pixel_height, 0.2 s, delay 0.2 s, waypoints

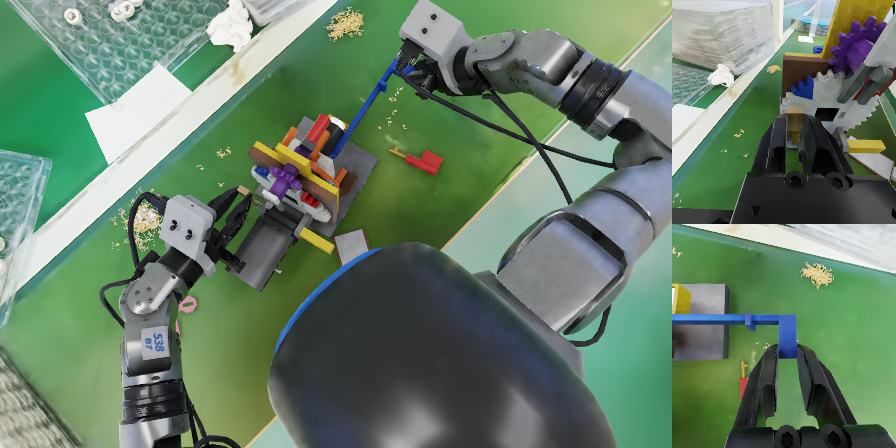R 106 652 332, -49 81 33, 54 -1 84, 16. L -119 632 155, 52 31 80, 85 -6 -53, 14. Camera 765, 0 98 19, 100 0 0

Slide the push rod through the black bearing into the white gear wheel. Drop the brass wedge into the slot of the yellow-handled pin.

R415074113500500500484 L242197129501499499486
